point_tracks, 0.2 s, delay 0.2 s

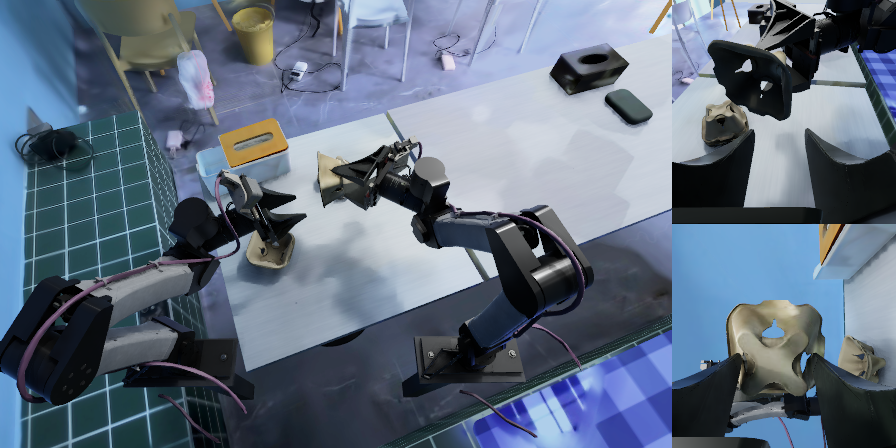R 9 -98 798, -85 -44 28, 5 46 89, 66. L -84 -36 762, 89 -43 17, 46 78 -43, 47. Camera 858, 1 -49 -87
0: (390.2, 202.0, 0.764)
1: (339.2, 166.3, 0.760)
2: (341.0, 189.2, 0.836)
10: (240.7, 231.8, 0.742)
11: (302.0, 218.9, 0.748)
12: (288.5, 194.2, 0.777)

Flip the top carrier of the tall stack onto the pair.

0: (383.2, 207.0, 0.765)
1: (335.0, 170.2, 0.769)
2: (335.2, 190.2, 0.830)
10: (240.8, 232.1, 0.743)
11: (302.0, 219.1, 0.748)
12: (288.7, 194.6, 0.777)
